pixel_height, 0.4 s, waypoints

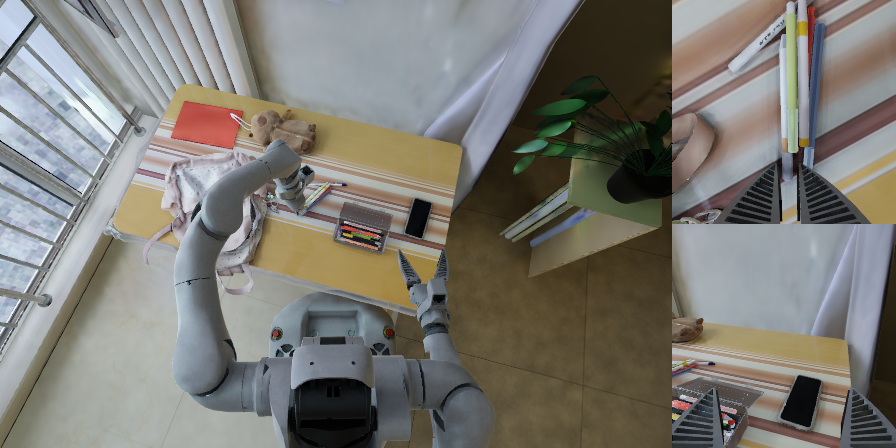R 264 1079 286, 0 38 93, 100 -1 1, 119. L -133 1260 494, 1 100 0, 73 -1 -68, 17. Camera 1277, 1 94 33, 100 -1 0

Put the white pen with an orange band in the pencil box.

L296210016500500501499
